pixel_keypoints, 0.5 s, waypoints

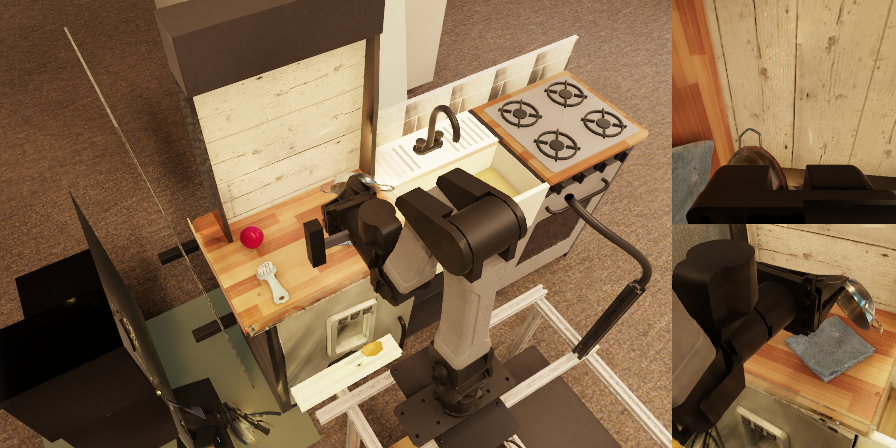R 36 -80 999, -42 -65 64, -5 -68 -73, 4. Camera 860, 0 -61 -79

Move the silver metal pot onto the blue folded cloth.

R549509517519453514519443518
